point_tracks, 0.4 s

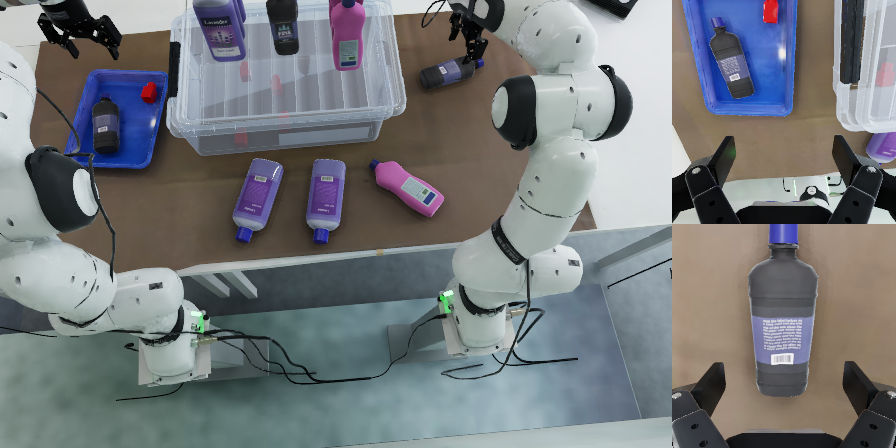R 352 -496 1243, -11 36 93, 34 89 -31, 88. L -541 -378 977, -2 40 92, 100 4 0, 87. Camera 1110, -1 -35 -94
0: (475.0, 18.5, 1.132)
1: (450.2, 37.9, 1.259)
2: (466.1, 66.4, 1.226)
10: (68.1, 12.1, 0.867)
11: (121.0, 58.1, 0.977)
12: (73.6, 56.1, 0.977)

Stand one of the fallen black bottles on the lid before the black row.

0: (470.8, 26.4, 1.164)
1: (447.1, 45.3, 1.292)
2: (462.1, 73.0, 1.257)
